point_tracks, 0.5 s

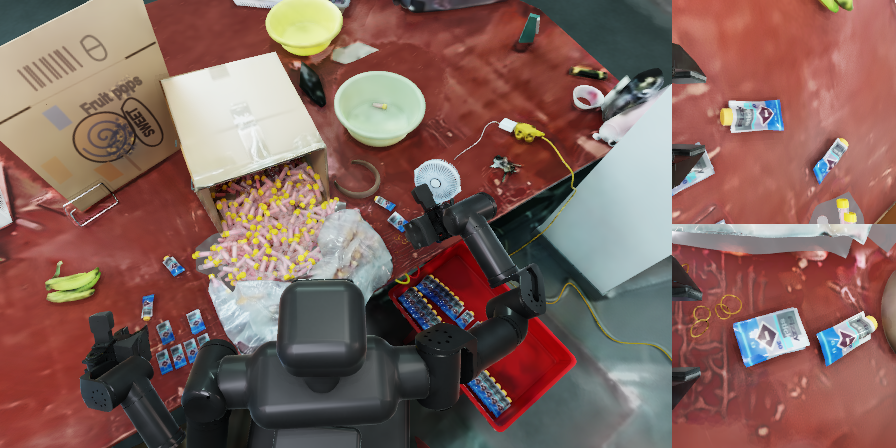R 263 31 1370, -26 21 94, 86 -39 33, 49. L -591 317 1215, -6 -23 97, 99 -10 3, 49. Camera 1282, -1 -47 -88
0: (432.4, 226.2, 1.257)
1: (406.6, 237.6, 1.358)
2: (423.1, 229.4, 1.381)
10: (117.5, 352.9, 1.099)
11: (147.8, 329.8, 1.216)
12: (124.4, 332.4, 1.214)

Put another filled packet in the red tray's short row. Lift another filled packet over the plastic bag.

0: (403.2, 187.8, 1.286)
1: (385.7, 207.1, 1.389)
2: (397.5, 192.5, 1.411)
10: (117.5, 352.9, 1.098)
11: (148.1, 329.8, 1.216)
12: (124.2, 332.4, 1.214)
